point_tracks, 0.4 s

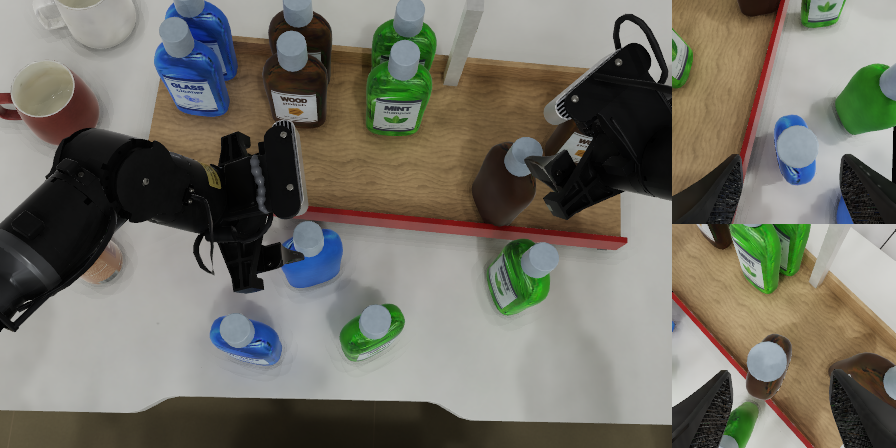R 210 -73 651, -34 -19 92, 76 -64 14, 58. L -48 1 688, 50 17 85, 12 96 -26, 59. Camera 864, 0 -28 -96
0: (661.5, 159.5, 0.541)
1: (532.3, 171.7, 0.646)
2: (592.0, 119.3, 0.657)
10: (206.7, 200.2, 0.586)
11: (291.0, 264.1, 0.678)
12: (283.0, 186.7, 0.698)

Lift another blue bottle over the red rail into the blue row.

0: (660.5, 169.3, 0.551)
1: (529.0, 187.9, 0.652)
2: (582.4, 132.4, 0.668)
10: (206.7, 200.1, 0.586)
11: (291.1, 264.5, 0.677)
12: (282.9, 186.1, 0.698)
